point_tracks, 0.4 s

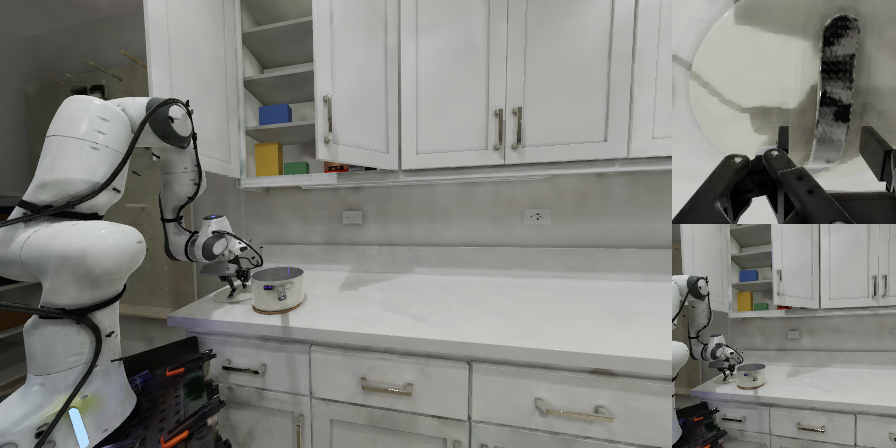R -433 275 938, 4 88 47, -100 1 7, 52. Camera 350, -2 -100 -5
0: (230.9, 264.6, 0.881)
1: (246.2, 286.1, 0.935)
2: (230.6, 285.9, 0.941)

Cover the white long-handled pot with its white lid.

0: (231.1, 265.4, 0.883)
1: (246.5, 286.6, 0.938)
2: (230.9, 286.5, 0.943)
